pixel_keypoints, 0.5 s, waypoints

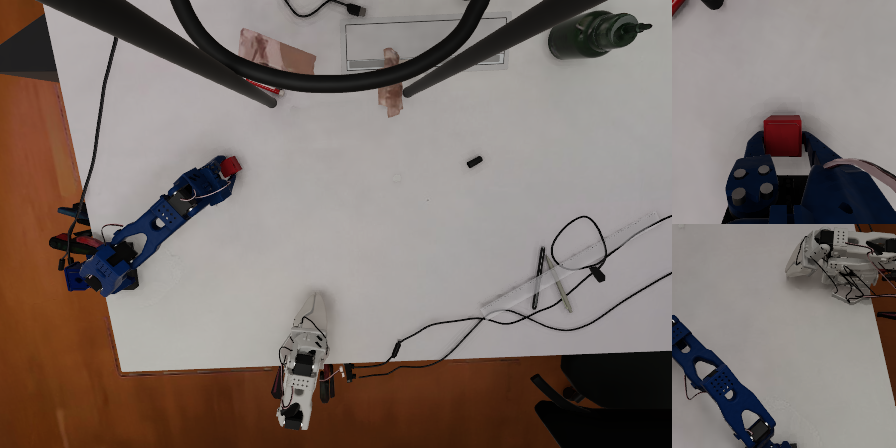R -211 -108 736, 21 -42 88, 44 85 30, 31. Camera 767, 0 25 -97

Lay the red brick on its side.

R352454467386411474390426463
